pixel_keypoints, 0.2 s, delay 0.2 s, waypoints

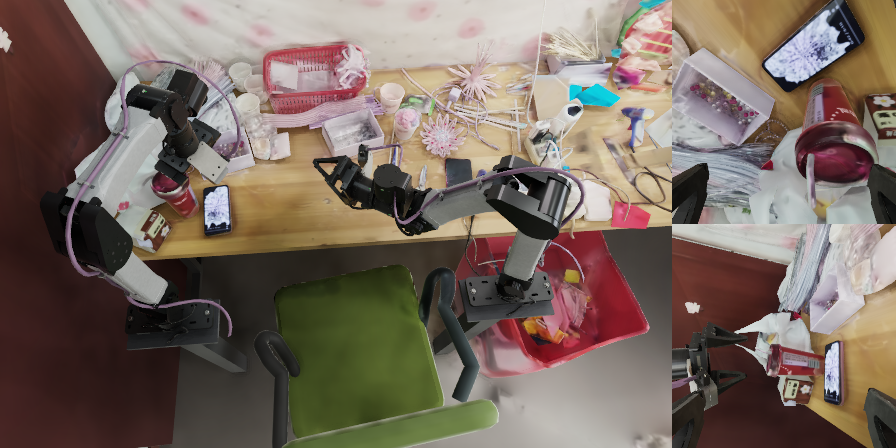R -26 -119 980, -83 -42 36, 25 29 92, 89. L -317 -139 964, -9 25 96, -52 81 -26, 89. Camera 1040, -1 -42 -91

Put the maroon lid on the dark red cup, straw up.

R533453499481407497495437503 L350375486348437491381377488
